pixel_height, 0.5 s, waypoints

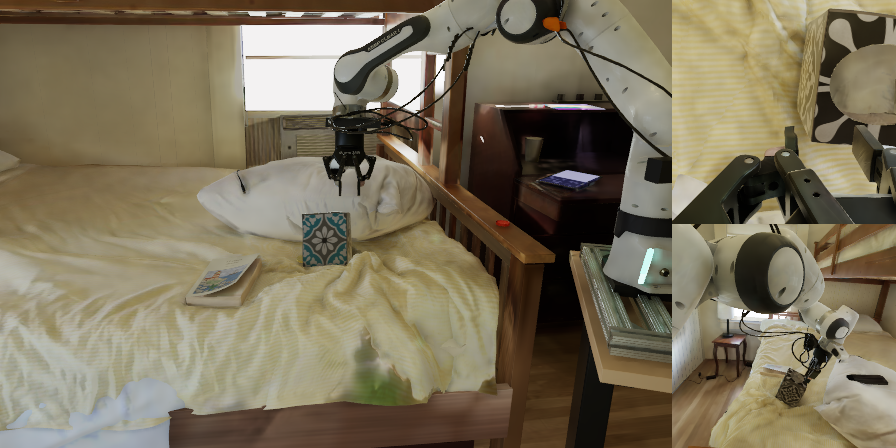R 37 358 1371, 0 93 -36, -100 1 2, 44. Camera 590, 0 31 95, 100 -1 0

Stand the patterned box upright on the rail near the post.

R348191238497501498501
